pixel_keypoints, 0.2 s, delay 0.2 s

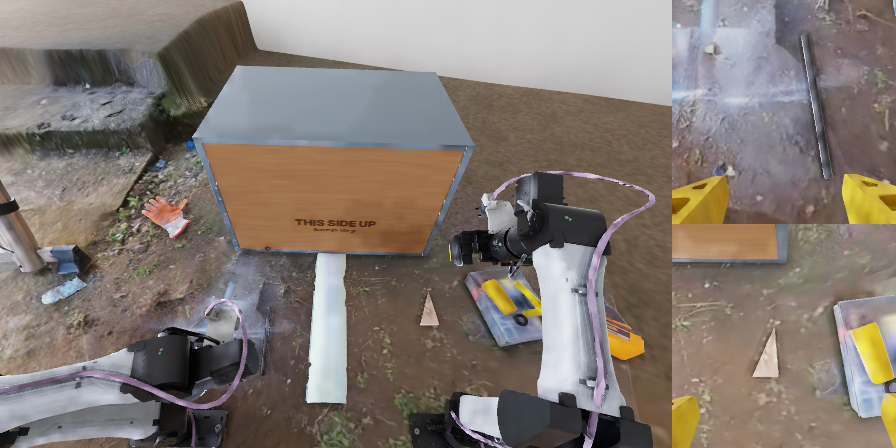R 312 63 627, -1 23 97, 100 -1 2, 94. L -229 274 646, 2 13 99, 100 5 -2, 58. Camera 807, 0 -67 -74

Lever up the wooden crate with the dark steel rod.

R678530500 L392750517424708519394710512
